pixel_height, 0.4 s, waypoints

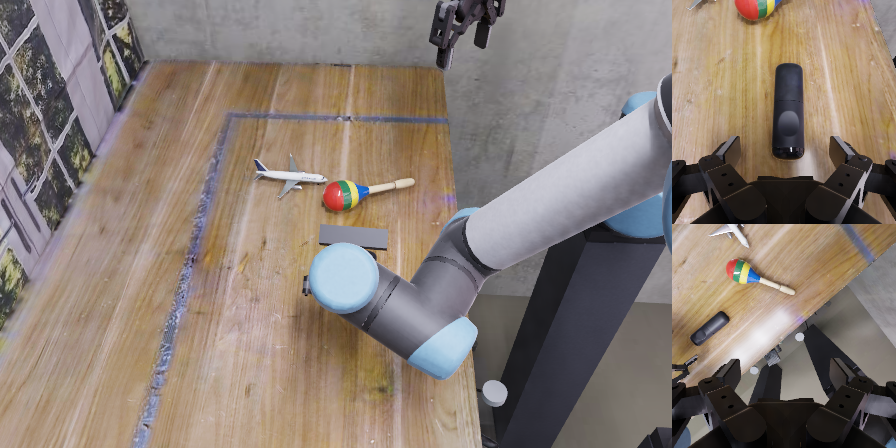R 187 477 820, -2 100 -1, 71 2 70, 85. L 23 747 577, 7 83 56, 99 0 -12, 85. Camera 806, 0 72 70, 100 1 0

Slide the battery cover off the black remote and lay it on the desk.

R463054329 L358301022501503500500
